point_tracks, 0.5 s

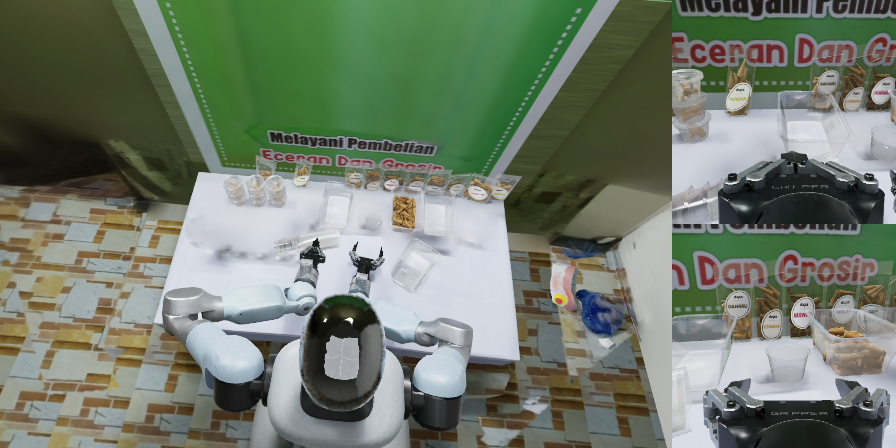R 133 79 1563, 23 -71 67, 97 22 -10, 92. L -70 57 1483, 13 -59 79, 99 13 -6, 0. Camera 1477, 2 -47 -88
0: (364.2, 267.9, 1.482)
1: (355.7, 240.9, 1.568)
2: (383.5, 247.3, 1.557)
10: (311.8, 260.6, 1.388)
11: (320.0, 239.5, 1.482)
12: (314.8, 238.8, 1.484)

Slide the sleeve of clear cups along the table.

0: (364.2, 267.8, 1.482)
1: (355.7, 240.9, 1.568)
2: (383.6, 247.2, 1.557)
10: (312.4, 261.7, 1.399)
11: (320.4, 240.8, 1.494)
12: (315.1, 240.1, 1.495)
